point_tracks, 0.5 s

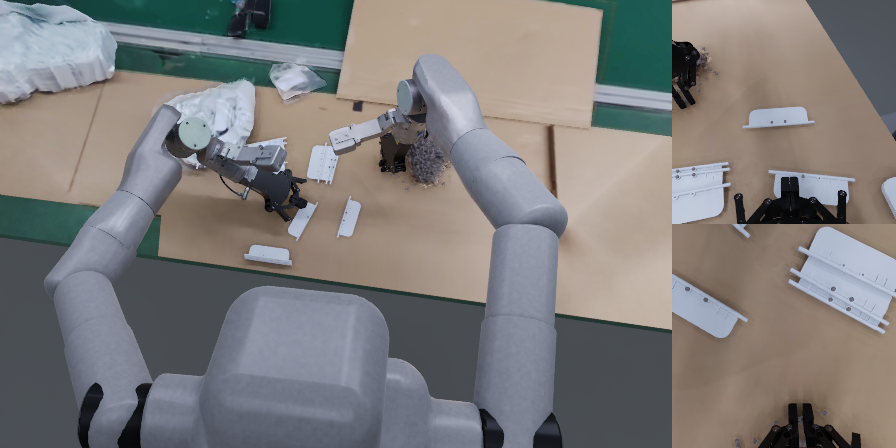R 102 -122 1280, -20 38 90, -27 -91 32, 5. L -70 -41 1233, 78 44 44, -33 89 -31, 0. Camera 1175, 0 -34 -94
0: (402.8, 135.2, 1.172)
1: (387.2, 170.3, 1.276)
2: (383.5, 159.6, 1.284)
10: (250.2, 174.3, 1.180)
11: (299.2, 207.8, 1.230)
12: (302.7, 198.9, 1.236)

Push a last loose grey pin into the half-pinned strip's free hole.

0: (405.5, 132.6, 1.159)
1: (388.2, 168.6, 1.263)
2: (384.9, 155.1, 1.273)
10: (250.3, 174.5, 1.180)
11: (299.3, 207.9, 1.230)
12: (302.8, 199.1, 1.236)
